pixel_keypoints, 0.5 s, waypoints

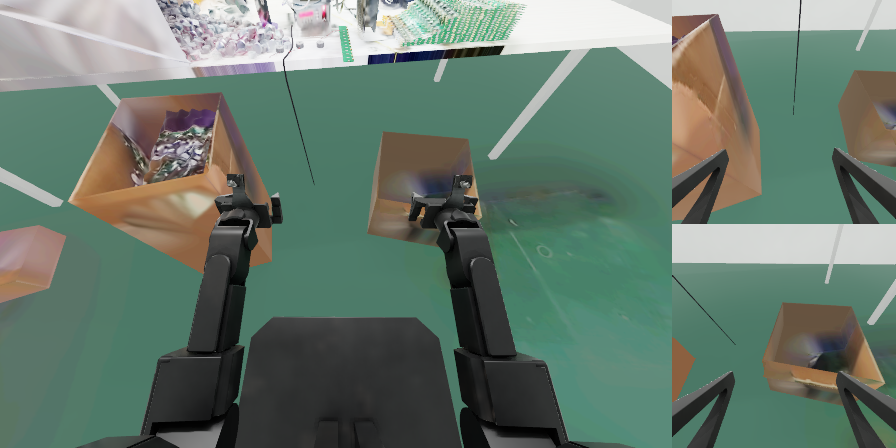R 252 -71 545, 0 -63 77, 100 0 0, 99. L -204 -71 551, 0 -61 79, 100 1 1, 99. Base. Camera 289, 0 -50 -87

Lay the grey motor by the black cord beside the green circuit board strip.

L407501500 B525499476
